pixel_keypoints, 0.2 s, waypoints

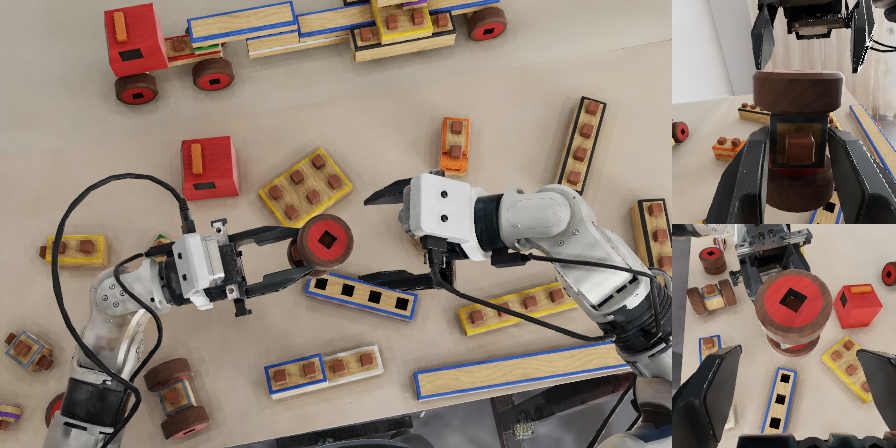R 35 14 765, -86 12 50, 1 -97 26, 69. L -34 26 792, 97 -25 1, 24 96 -16, 31. Camera 929, 0 -32 -95

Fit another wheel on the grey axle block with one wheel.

R660498496538595495538450496 L347585500468555503464525497
